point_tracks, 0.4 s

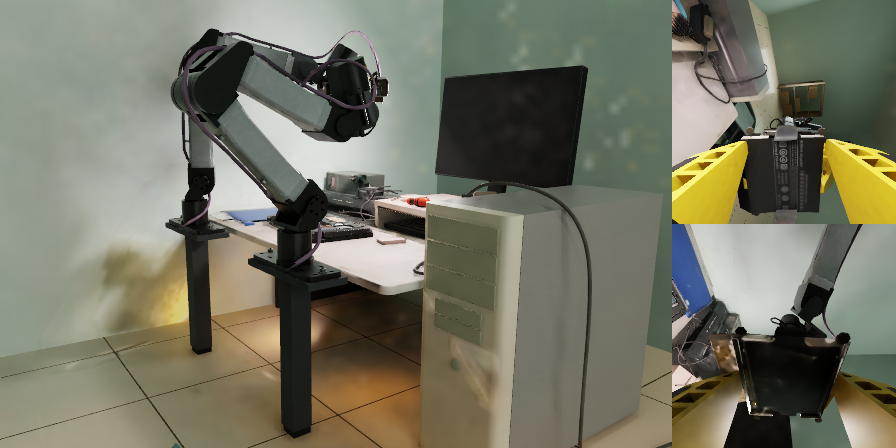R 16 -262 1193, -20 -33 92, -7 -94 -35, 83. L 59 -278 1221, 43 33 -84, -2 -93 -37, 78. Camera 278, 0 -98 -19
0: (356.1, 109.5, 1.082)
1: (344.7, 125.7, 1.211)
2: (341.8, 77.2, 1.175)
10: (339.2, 90.3, 1.322)
11: (363.0, 74.4, 1.203)
12: (362.8, 119.6, 1.239)

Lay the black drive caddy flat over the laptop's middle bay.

0: (356.2, 109.6, 1.082)
1: (344.3, 120.5, 1.206)
2: (341.8, 82.9, 1.178)
10: (340.0, 92.7, 1.316)
11: (363.7, 81.6, 1.200)
12: (363.3, 118.4, 1.230)
